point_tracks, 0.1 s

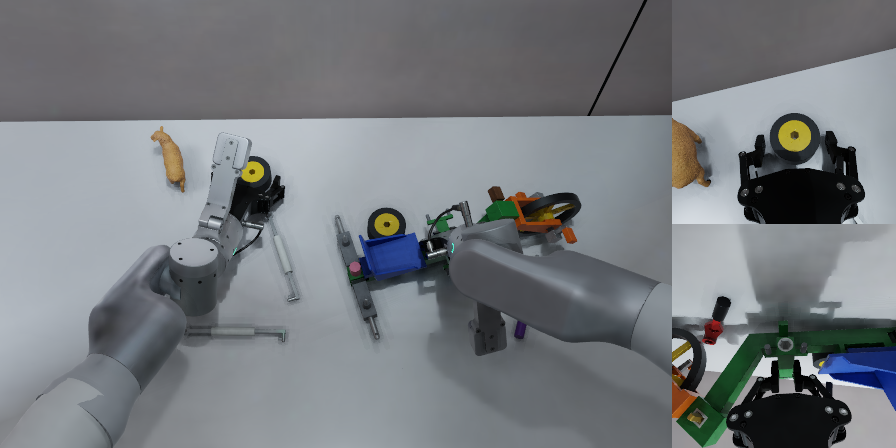R 155 17 1098, -6 -8 99, -96 28 -4, 16. L -129 -66 1182, 18 -53 83, 98 19 -9, 70. Camera 1052, 0 -44 -90
0: (466.7, 245.3, 0.979)
1: (459.3, 232.8, 1.099)
2: (434.7, 239.9, 1.097)
10: (226.8, 222.1, 1.083)
11: (279.6, 185.7, 1.178)
12: (221.6, 174.5, 1.186)

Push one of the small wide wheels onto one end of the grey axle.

0: (466.5, 245.5, 0.979)
1: (453.7, 234.5, 1.098)
2: (440.1, 238.4, 1.098)
10: (228.3, 219.3, 1.088)
11: (280.0, 183.0, 1.183)
12: (223.6, 172.0, 1.191)
